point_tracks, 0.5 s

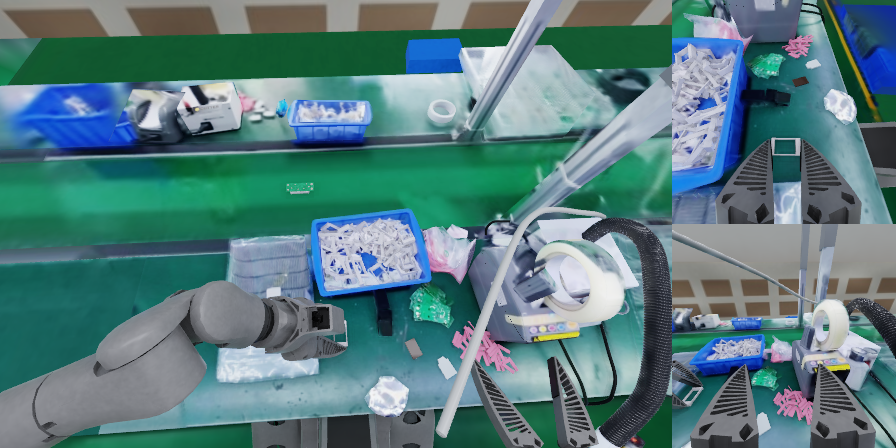R 285 225 440, -2 -68 74, 100 1 3, 119. L 6 234 591, 48 38 79, 6 88 -46, 50. Camera 651, 1 -46 -89
0: (560.7, 463.8, 0.352)
1: (471.5, 365.3, 0.438)
2: (556.6, 364.5, 0.442)
10: (306.9, 328.5, 0.497)
11: (339.7, 351.0, 0.575)
12: (337.7, 316.2, 0.607)

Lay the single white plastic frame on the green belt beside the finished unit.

10: (305.2, 326.3, 0.470)
11: (339.8, 348.6, 0.549)
12: (337.8, 315.0, 0.579)
